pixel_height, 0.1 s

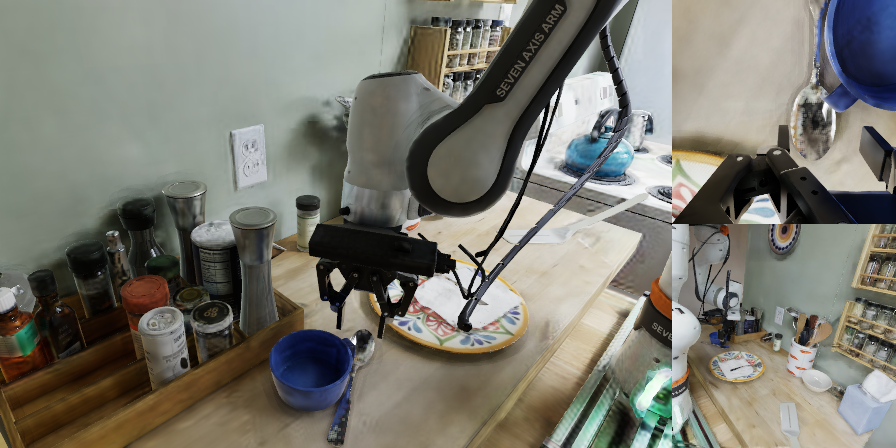R 53 414 476, -4 99 -10, -97 -1 25, 56. Camera 463, 2 46 89, 100 -4 0

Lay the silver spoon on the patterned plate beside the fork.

R363326049500500500499
